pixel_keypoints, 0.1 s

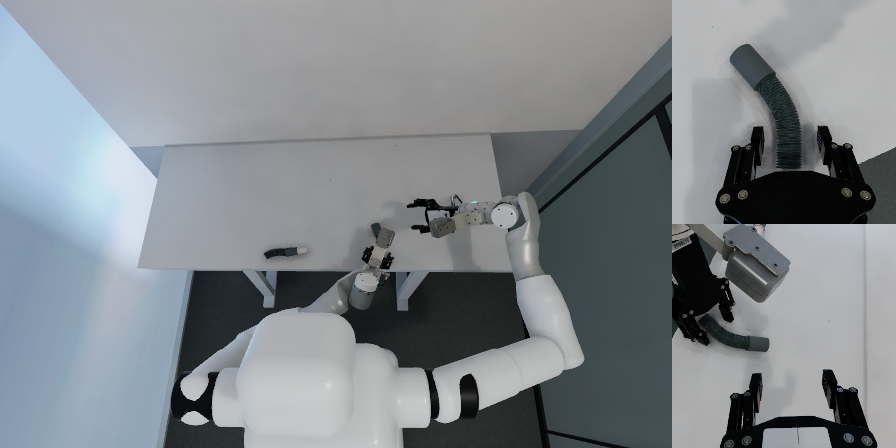R 222 -21 1099, -76 2 65, -24 -94 -25, 58. L 140 91 1223, 28 -32 90, 92 35 -16, 50. Camera 1194, -1 -39 -92

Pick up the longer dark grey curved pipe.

R618486500580508500575469500 L536567506552548506535538505
